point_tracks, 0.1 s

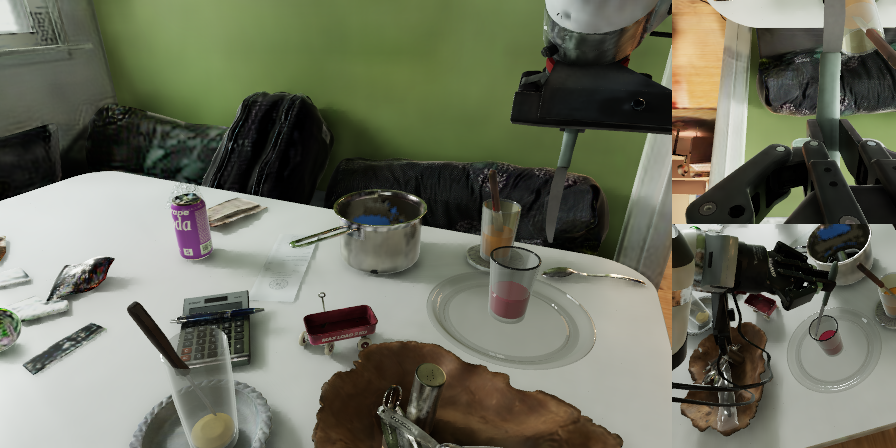R 308 -133 565, 37 32 87, -88 -18 44, 19. Camera 428, -3 -90 -43
0: (586.1, 61.8, 0.460)
1: (590.9, 122.4, 0.556)
2: (557.3, 120.1, 0.573)

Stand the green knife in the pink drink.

0: (566.2, 68.3, 0.463)
1: (571.9, 119.1, 0.563)
2: (554.5, 117.8, 0.572)
